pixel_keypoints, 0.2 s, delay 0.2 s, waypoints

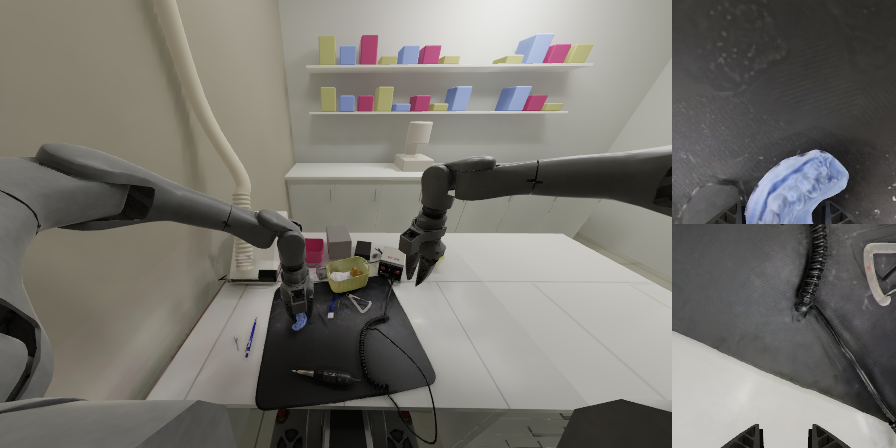R 257 180 617, 1 87 50, -53 -42 74, 23. L -122 325 659, -1 86 50, -96 13 -24, 39. Base. Camera 646, 0 -86 -50

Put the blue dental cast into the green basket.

R586538501584590494571575506 L474565499474605506480603492 B499500500
